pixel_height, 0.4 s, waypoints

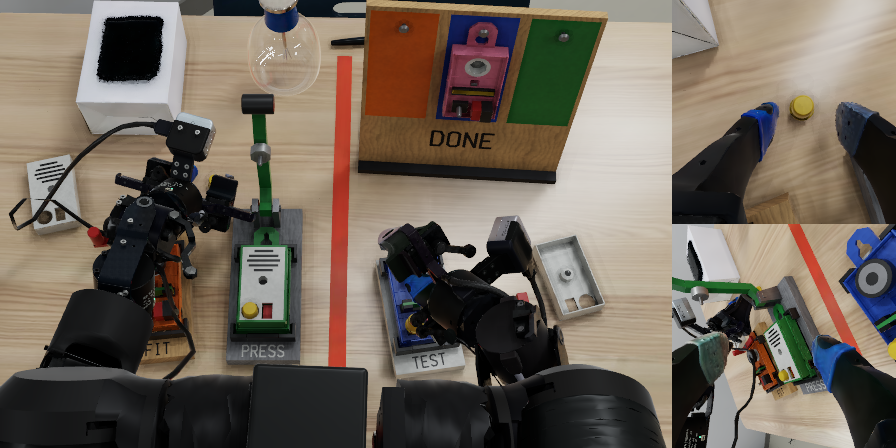R 66 861 364, -46 59 66, 46 80 -40, 54. L -154 972 515, 21 71 68, 96 0 -30, 38. Camera 1012, 0 91 42, 100 0 0

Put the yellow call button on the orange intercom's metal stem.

R400256152500500500501 L213180018500499500499
